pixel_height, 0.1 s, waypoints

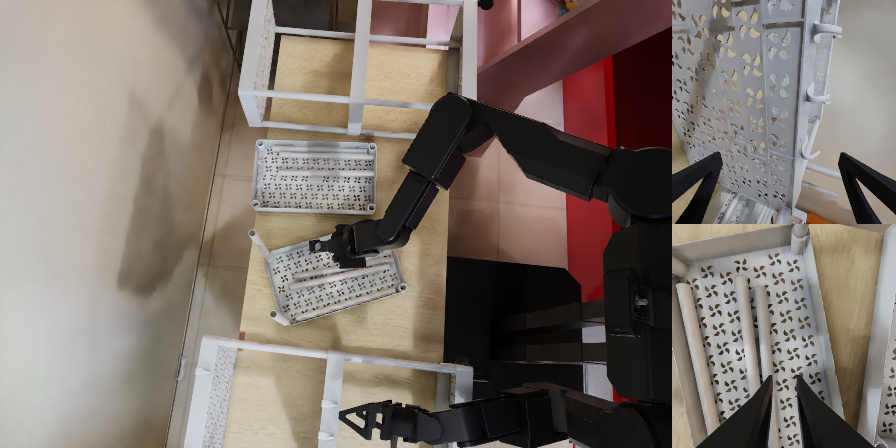R 3 1186 245, -41 91 -1, -10 -3 99, 20. L 40 1095 -115, -92 38 10, -38 -92 3, 99. Camera 1285, 0 97 26, 100 0 0

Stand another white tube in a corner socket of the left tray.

R359254103503496467502
